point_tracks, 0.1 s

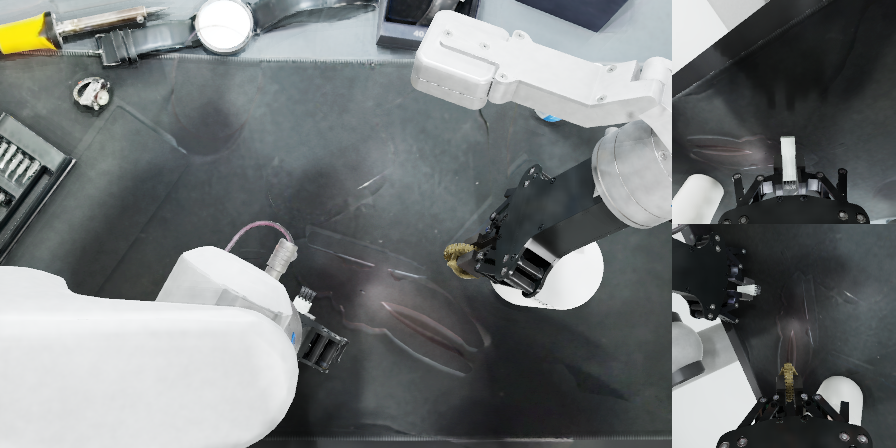R 99 21 598, -48 33 81, 33 -79 52, 7. L -33 72 654, 12 6 99, -87 -48 13, 12. Camera 726, 8 -6 -100
0: (608.4, 190.6, 0.500)
1: (475.2, 270.0, 0.591)
2: (484.5, 238.9, 0.604)
10: (258.9, 330.4, 0.535)
11: (273.8, 309.7, 0.656)
12: (310.0, 330.6, 0.652)

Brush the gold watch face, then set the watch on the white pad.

0: (662.8, 220.7, 0.479)
1: (523.0, 272.7, 0.580)
2: (530.6, 246.5, 0.588)
10: (253.7, 332.6, 0.544)
11: (259.1, 329.9, 0.664)
12: (282.6, 341.3, 0.662)
